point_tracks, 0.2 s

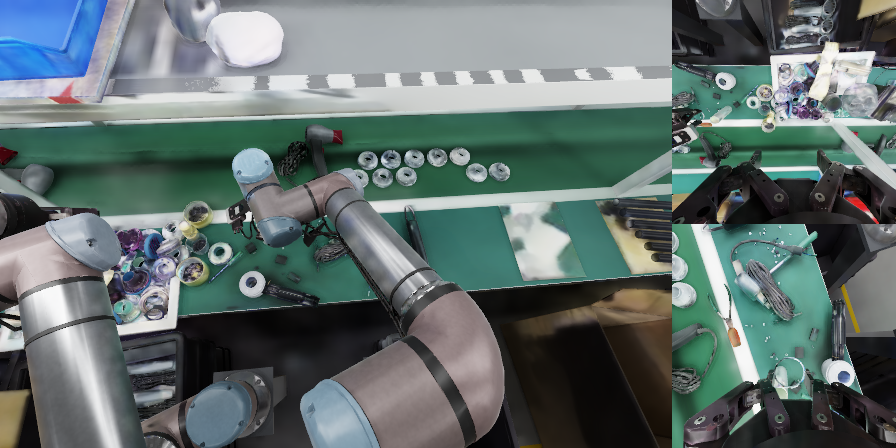R -176 14 878, -5 42 91, -24 88 -41, 49. L -511 -12 596, -11 -2 99, -99 5 -11, 87. Camera 968, 5 -42 -91
0: (267.8, 209.8, 0.769)
1: (278.2, 218.4, 0.892)
2: (270.3, 239.9, 0.863)
10: (14.4, 217.9, 0.476)
11: (42.0, 218.9, 0.590)
12: (101.8, 216.3, 0.601)

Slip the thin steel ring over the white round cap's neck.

0: (220.1, 214.2, 0.756)
1: (234.7, 228.7, 0.871)
2: (230.8, 237.7, 0.859)
10: (14.6, 218.0, 0.477)
11: (41.8, 219.0, 0.590)
12: (102.0, 216.4, 0.602)
